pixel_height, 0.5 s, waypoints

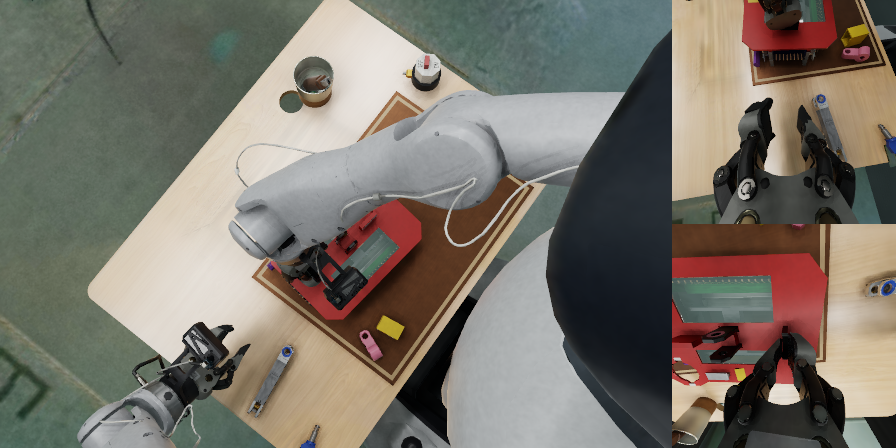R -40 1034 96, 24 95 -21, -70 2 -71, 7. L -174 1012 -29, 58 57 58, 71 0 -70, 30. Camera 1109, 0 98 17, 100 0 0

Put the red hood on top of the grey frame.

R314271073500500500516 L236341097500500500501
